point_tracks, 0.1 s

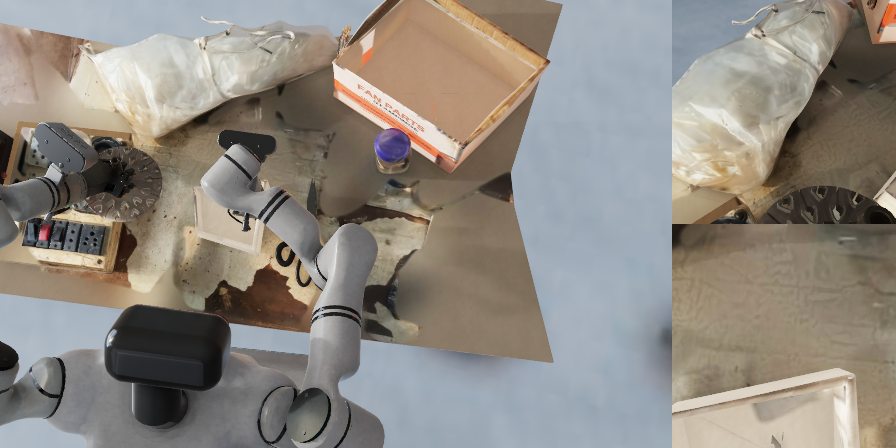R -145 -14 1418, 2 20 98, 99 12 -5, 5. L -381 -95 1322, 35 -25 90, 77 63 -12, 14. Camera 1462, -2 -19 -98
0: (252.1, 202.4, 1.301)
1: (254.1, 216.0, 1.419)
2: (266.8, 217.5, 1.418)
10: (79.2, 184.2, 1.214)
11: (130.5, 176.5, 1.320)
12: (116.7, 164.9, 1.324)

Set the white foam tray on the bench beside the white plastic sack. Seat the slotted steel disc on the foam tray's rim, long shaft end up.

0: (249.6, 202.2, 1.312)
1: (253.1, 215.6, 1.430)
2: (263.2, 216.8, 1.429)
10: (75.9, 179.9, 1.211)
11: (128.6, 170.8, 1.315)
12: (121.2, 163.1, 1.317)
